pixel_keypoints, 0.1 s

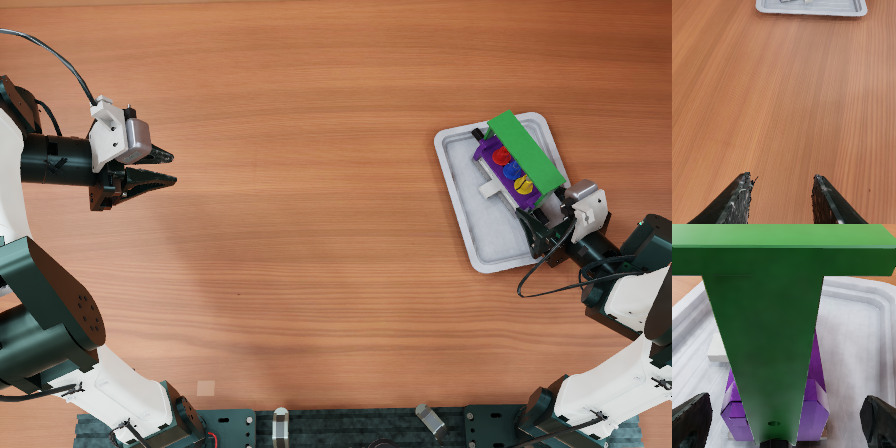R 325 -31 904, -45 -65 61, 87 -47 15, 69. L -223 -70 743, 80 2 59, 21 92 -32, 27. Camera 892, -2 -33 -95

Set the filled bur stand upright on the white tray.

R775575471691515472740472473 L231407500332442501328398499
